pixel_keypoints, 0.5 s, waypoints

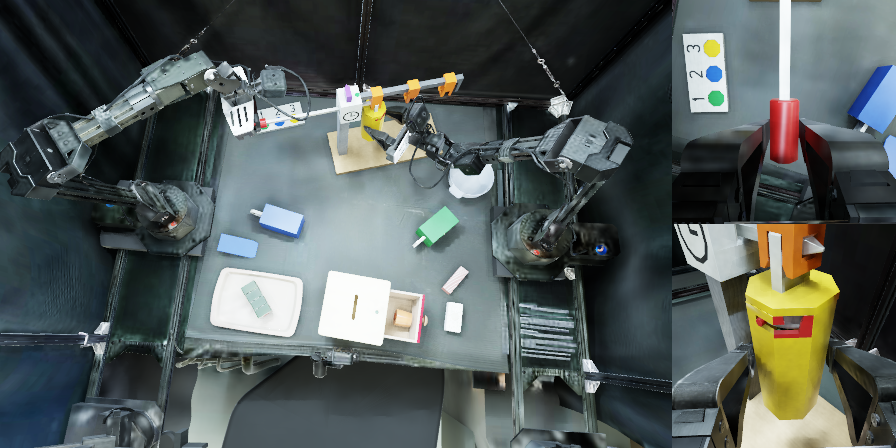R 94 -261 1005, -83 -48 27, 54 -81 21, 52. L -182 -229 913, 25 21 94, 22 94 -27, 18. Camera 1054, 0 -27 -96

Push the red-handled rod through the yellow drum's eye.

R579377499534353502541338494 L402309501428355504427343499
